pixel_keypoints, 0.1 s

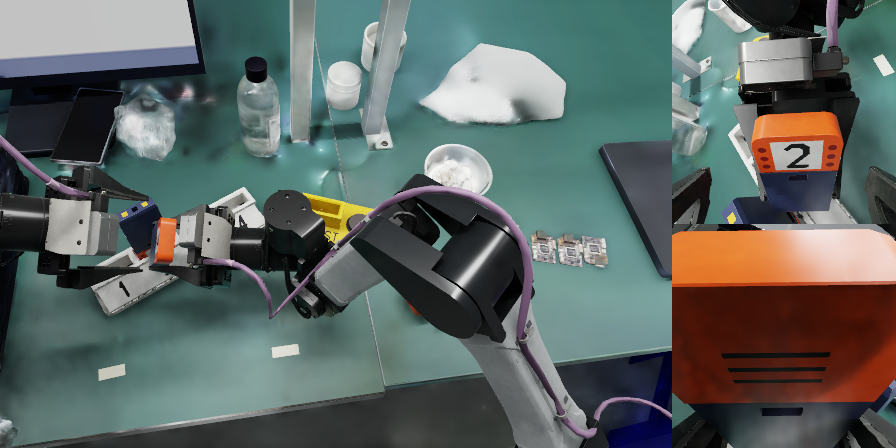R -229 30 669, -100 -4 -3, 3 -98 18, 53. L -237 10 592, 75 10 66, -5 99 -10, 78. Camera 707, 8 -51 -86

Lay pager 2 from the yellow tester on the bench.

R418535497326546501329511489 L179497500295573500302454499
